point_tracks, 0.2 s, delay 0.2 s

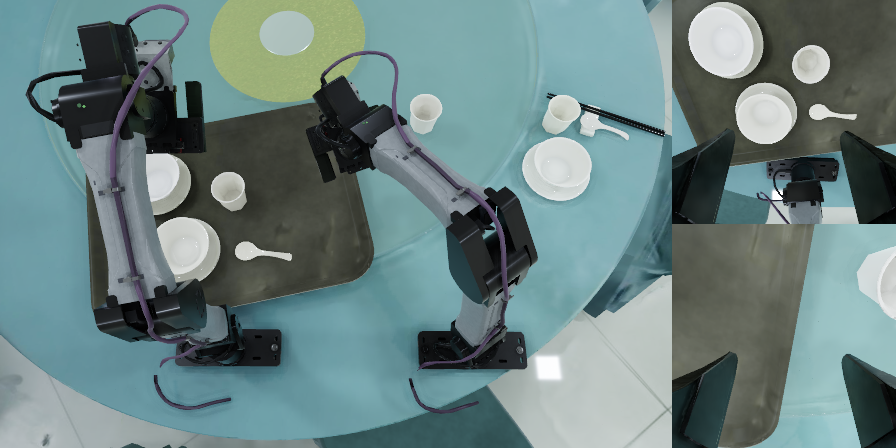R 32 -117 1008, -11 -10 99, 94 -34 7, 87. L -259 -125 819, 1 -13 99, 100 -2 -1, 87. Camera 1003, -3 -35 -94
0: (362.3, 161.9, 0.890)
1: (326.6, 172.4, 1.005)
2: (378.5, 154.1, 1.012)
10: (141.6, 142.6, 0.700)
11: (204.5, 143.8, 0.818)
12: (136.3, 144.9, 0.819)

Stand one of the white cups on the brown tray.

0: (379.7, 134.3, 0.872)
1: (349.2, 132.5, 0.992)
2: (406.0, 132.1, 0.987)
10: (141.6, 142.6, 0.700)
11: (204.6, 143.8, 0.818)
12: (136.3, 144.9, 0.819)
